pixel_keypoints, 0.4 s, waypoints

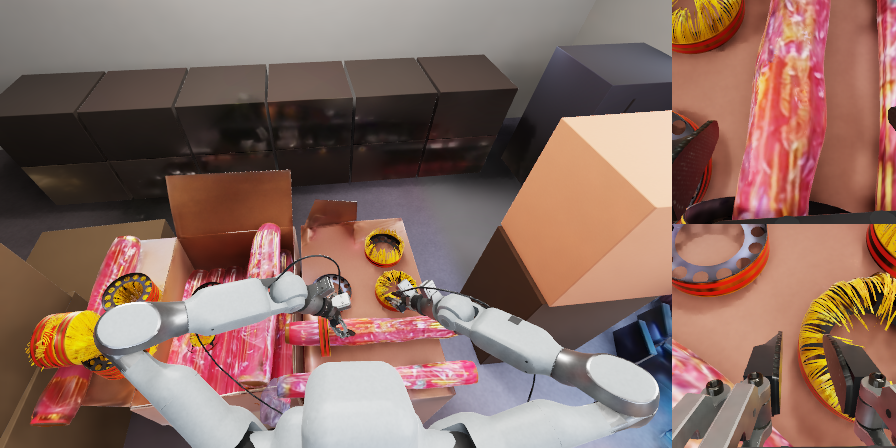R 194 260 1141, -43 7 90, 76 -51 41, 29. L 46 311 1027, 55 47 69, 24 70 -67, 98. Camera 1901, 1 -65 -76

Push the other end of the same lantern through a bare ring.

R571615521547610523555602518 L511632523527677531522621526
